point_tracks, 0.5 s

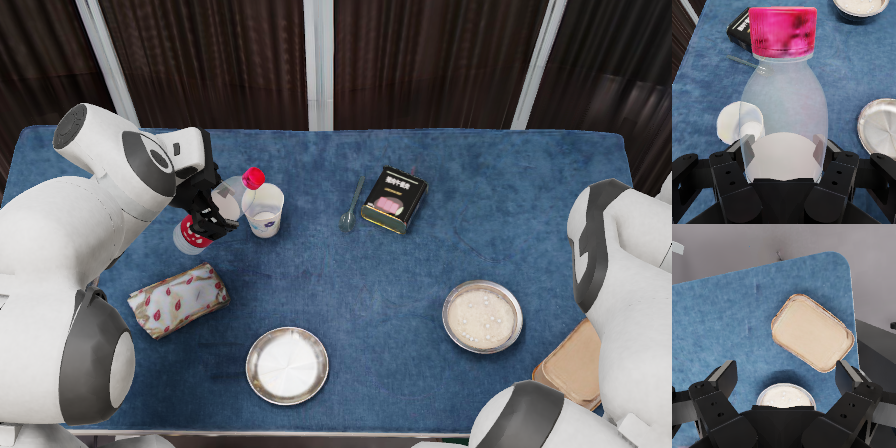R 442 94 1234, 0 50 87, -19 85 -49, 85. L -174 -25 1350, 53 31 79, 17 87 -46, 54. Camera 1359, 0 -50 -87
0: (662.5, 249.0, 1.130)
1: (635.5, 256.4, 1.260)
2: (634.7, 319.6, 1.209)
10: (177.8, 182.2, 1.256)
11: (231.0, 228.5, 1.333)
12: (226.1, 189.0, 1.367)

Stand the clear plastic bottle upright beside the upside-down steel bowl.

0: (662.4, 249.0, 1.130)
1: (635.4, 256.4, 1.260)
2: (634.6, 319.6, 1.209)
10: (118.6, 184.2, 1.266)
11: (187.1, 209.2, 1.338)
12: (184.7, 190.7, 1.353)
